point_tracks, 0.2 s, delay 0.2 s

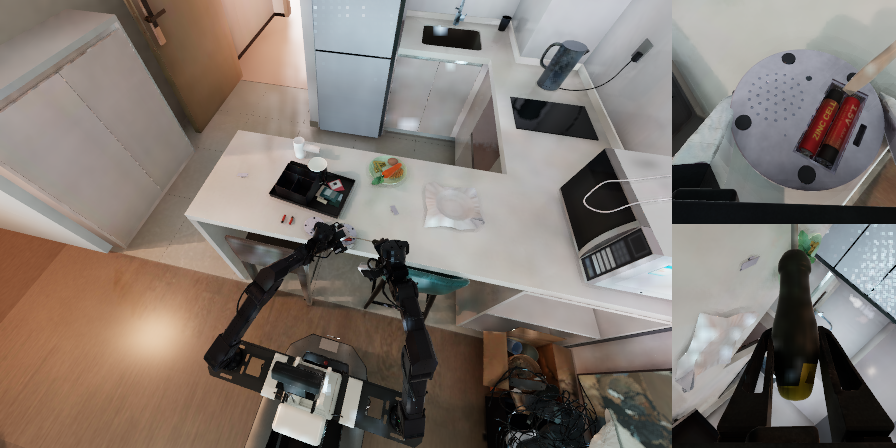R 169 69 918, -1 -44 90, -52 -76 -38, 28. L 42 46 1129, 68 -25 69, 45 88 -13, 88. Camera 1023, 0 -53 -85
0: (391.8, 264.0, 0.811)
1: (388.0, 249.0, 0.928)
2: (381.7, 238.8, 0.909)
10: (325.9, 243.1, 1.046)
11: (351.8, 246.2, 1.121)
12: (340.2, 223.5, 1.136)

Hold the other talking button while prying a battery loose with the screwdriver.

0: (390.9, 263.7, 0.821)
1: (385.7, 246.0, 0.932)
2: (383.1, 241.8, 0.925)
10: (326.0, 242.8, 1.043)
11: (349.6, 241.4, 1.122)
12: (342.3, 227.3, 1.131)
